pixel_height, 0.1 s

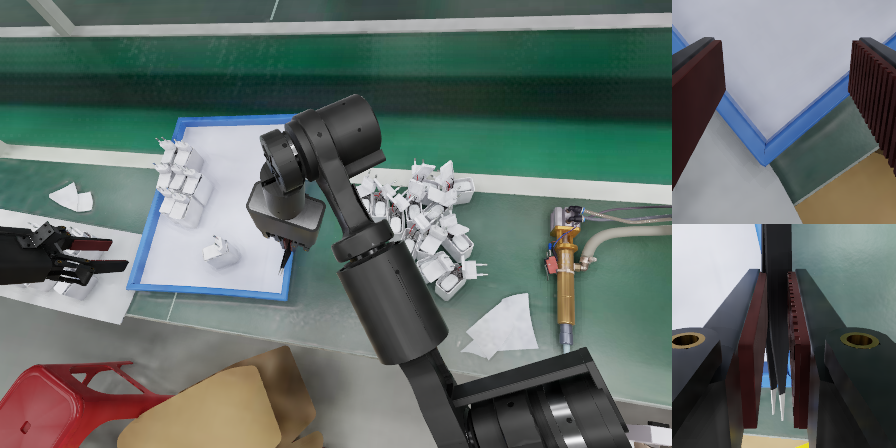R -205 660 272, -26 95 16, 91 30 -29, 8. L -528 624 258, 30 91 30, 70 0 -71, 51. Camera 765, -17 90 41, 98 18 0

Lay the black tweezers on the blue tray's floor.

R264240087501504505496 L111255141500500500502
